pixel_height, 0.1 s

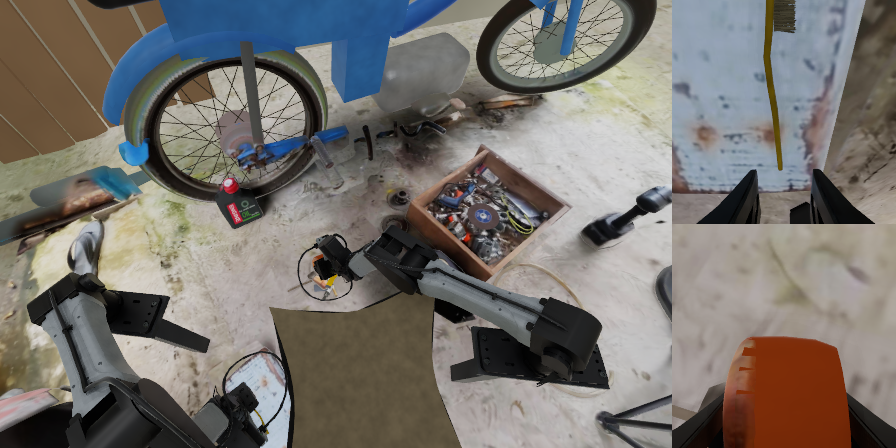R -79 996 408, -48 81 33, 81 25 53, 55. L -274 901 -12, -9 99 11, -75 0 -66, 31. Camera 1030, -3 87 50, 100 3 0

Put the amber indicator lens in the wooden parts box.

R323265034500500500491 L241405129499500501501
